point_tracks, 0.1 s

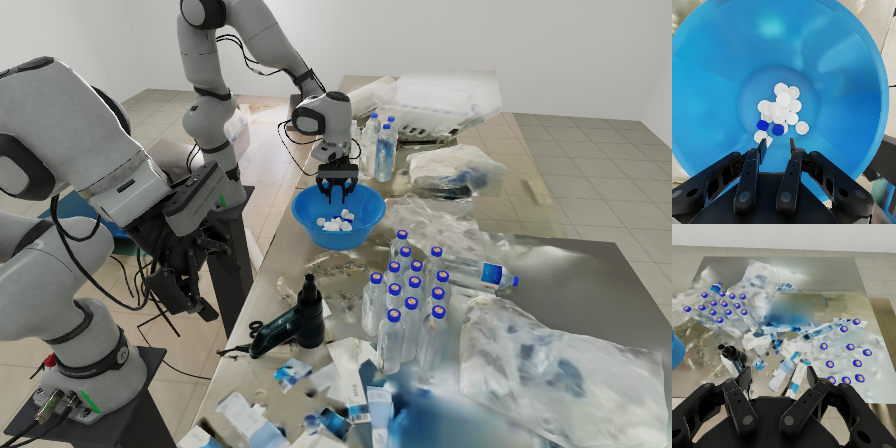R -159 103 569, 48 75 46, -13 58 -81, 90. L 2 -80 1328, -1 82 58, -100 2 -5, 41. Camera 816, 0 -81 -59
0: (170.0, 234.0, 0.514)
1: (238.4, 269.6, 0.613)
2: (211.6, 324.9, 0.525)
10: (336.9, 168.1, 1.259)
11: (327.5, 200.3, 1.327)
12: (345.5, 200.0, 1.330)

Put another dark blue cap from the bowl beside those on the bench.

10: (337.9, 170.7, 1.266)
11: (328.6, 202.2, 1.336)
12: (346.7, 201.9, 1.338)
